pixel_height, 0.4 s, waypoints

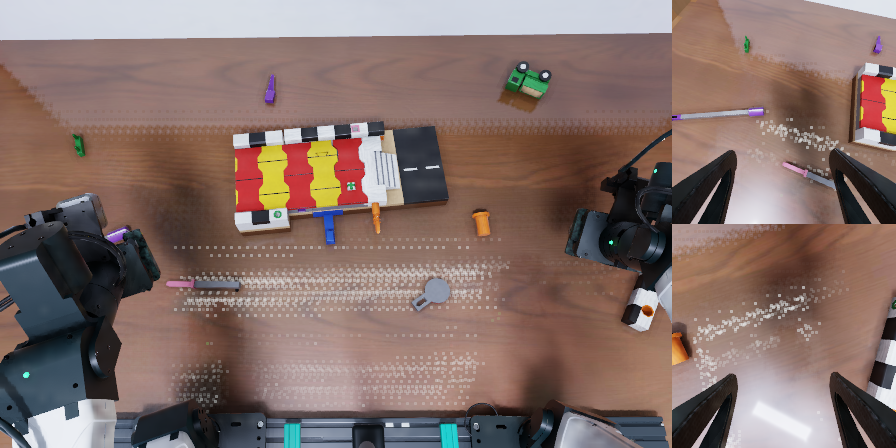R 378 688 237, 10 90 41, 96 1 -27, 65. L -306 582 191, -25 68 69, 94 1 33, 68. Camera 794, -2 93 35, 100 2 0

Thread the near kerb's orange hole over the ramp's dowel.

R664303065508533496501 L113247212500500500499
